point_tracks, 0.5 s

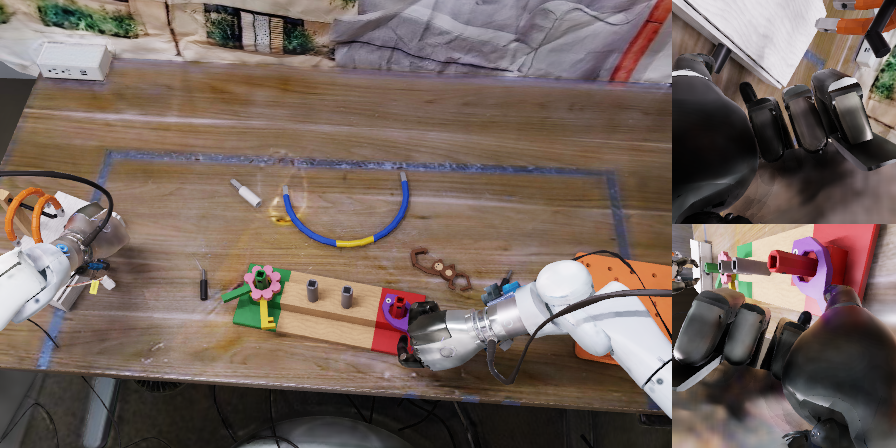R 132 181 1098, -30 -6 95, 87 -43 25, 26, tips 0 -144 243, -1 -180 244, 9 -146 145, 33 -145 138, 48 -147 128. L -421 60 1178, -46 28 84, 39 -79 47, 33, tips -38 148 232, -37 189 232, -13 155 133, 7 158 128, 24 168 121. Camera 1105, 0 -52 -86
0: (448.3, 349.6, 0.984)
1: (403.4, 338.8, 1.092)
2: (426.4, 326.0, 1.104)
3: (0.000, -0.144, 0.243)
4: (-0.001, -0.180, 0.244)
5: (0.009, -0.146, 0.145)
6: (0.033, -0.145, 0.138)
7: (0.048, -0.147, 0.128)
10: (112.0, 240.3, 1.077)
11: (108.3, 245.7, 1.190)
12: (92.0, 269.7, 1.165)
13: (-0.038, 0.148, 0.232)
14: (-0.037, 0.189, 0.232)
15: (-0.013, 0.155, 0.133)
16: (0.007, 0.158, 0.128)
17: (0.024, 0.168, 0.121)

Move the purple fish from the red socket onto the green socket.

0: (444.6, 349.7, 0.997)
1: (400.9, 338.7, 1.106)
2: (423.0, 326.5, 1.117)
3: (0.000, -0.143, 0.243)
4: (-0.001, -0.180, 0.243)
10: (111.9, 240.3, 1.077)
11: (108.8, 245.0, 1.191)
12: (91.5, 270.4, 1.165)
14: (-0.037, 0.189, 0.231)
